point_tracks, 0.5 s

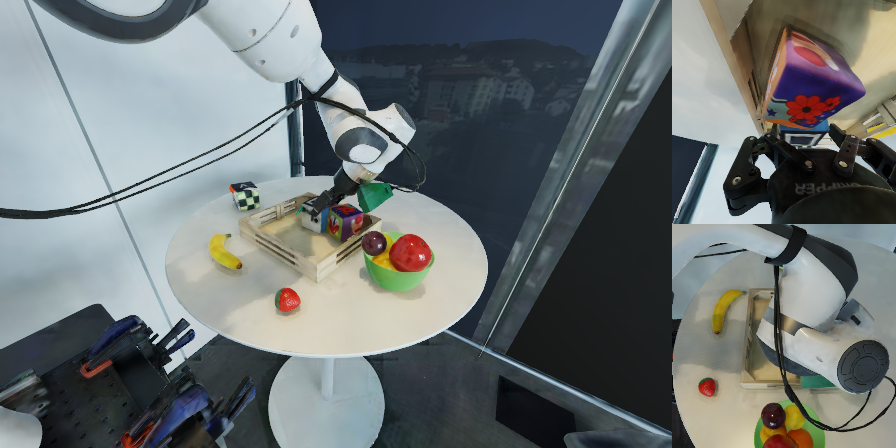R -37 -43 748, -52 52 68, -58 37 -73, 88. Camera 397, 3 -87 -49
0: (345.7, 183.9, 0.666)
1: (334.3, 203.8, 0.787)
2: (311.6, 215.7, 0.708)

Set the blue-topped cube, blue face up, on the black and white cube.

0: (344.9, 185.7, 0.670)
1: (334.4, 204.7, 0.792)
2: (311.6, 217.1, 0.715)
